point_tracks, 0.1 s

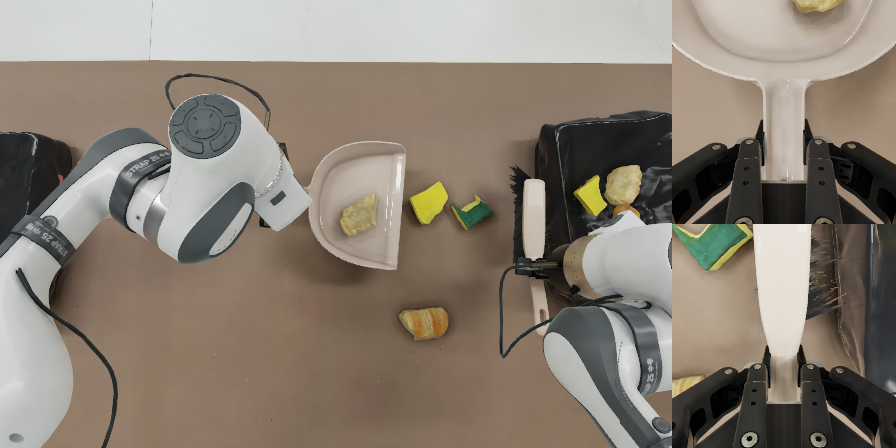R 346 82 760, -3 12 99, 100 9 2, 24. L -91 -51 751, 10 13 99, -9 99 -12, 30. Camera 856, 3 -12 -99
0: (572.1, 269.1, 0.641)
1: (520.6, 269.3, 0.760)
2: (545.2, 271.5, 0.761)
10: (265.9, 178.8, 0.633)
11: (282.4, 209.0, 0.748)
12: (285.4, 180.7, 0.754)

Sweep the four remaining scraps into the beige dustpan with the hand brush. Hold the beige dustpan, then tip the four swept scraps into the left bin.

0: (572.1, 269.0, 0.641)
1: (527.2, 269.9, 0.760)
2: (538.6, 270.9, 0.760)
10: (265.5, 178.9, 0.633)
11: (283.1, 200.9, 0.750)
12: (284.3, 189.4, 0.752)
